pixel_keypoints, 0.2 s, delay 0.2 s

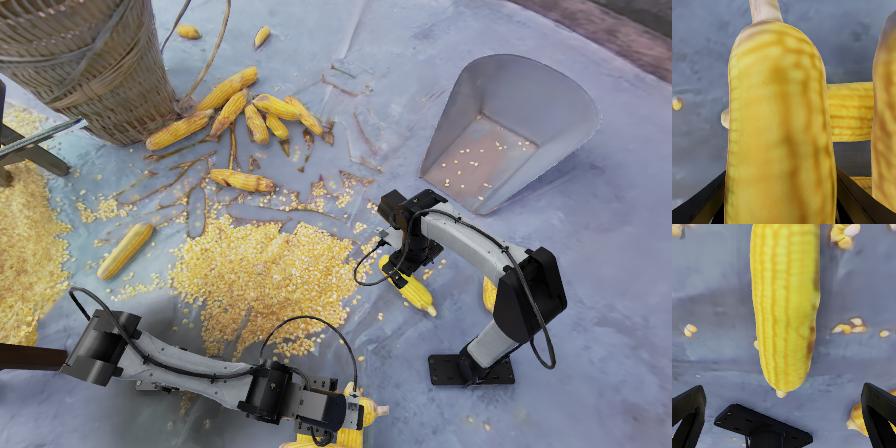R 187 119 879, 10 61 79, 75 -57 34, 97. L -7 388 744, 44 48 76, -12 87 -48, 58. Camera 930, 1 -50 -87

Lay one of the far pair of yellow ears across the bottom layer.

R578531500557594499591549502 L466768496495790509498761483
